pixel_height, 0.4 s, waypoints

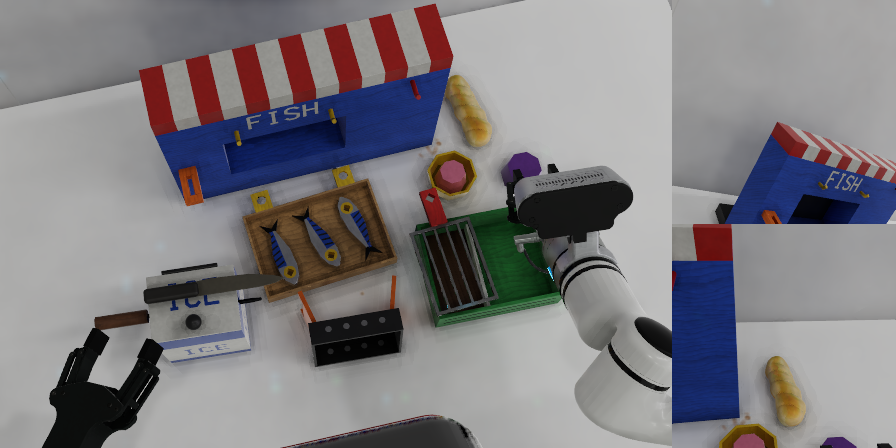R 223 915 368, -5 65 76, 99 -9 13, 32. L -198 810 156, 35 15 93, 84 -49 -24, 62. Camera 1032, 0 95 33, 100 0 0

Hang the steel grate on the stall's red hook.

R458191106434490493499 L151377229492517491500
